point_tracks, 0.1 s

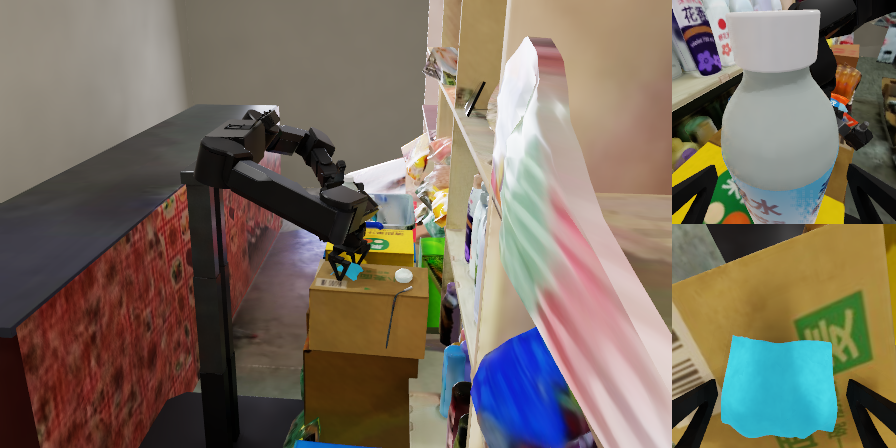R 35 139 1838, -8 92 38, 49 -30 82, 99. L 37 -61 1938, 31 55 -78, -95 12 -30, 99. Camera 964, 0 -94 -34
0: (351.5, 233.9, 1.793)
1: (338.1, 278.1, 1.790)
2: (357.1, 263.7, 1.887)
10: (335.8, 185.4, 2.031)
11: (329.6, 206.7, 1.920)
12: (365.5, 202.5, 1.956)

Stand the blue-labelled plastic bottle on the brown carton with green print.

0: (350.6, 234.5, 1.792)
1: (337.1, 278.8, 1.789)
2: (356.1, 264.5, 1.887)
10: (336.4, 186.8, 2.026)
11: (330.4, 208.2, 1.916)
12: (366.2, 204.1, 1.951)
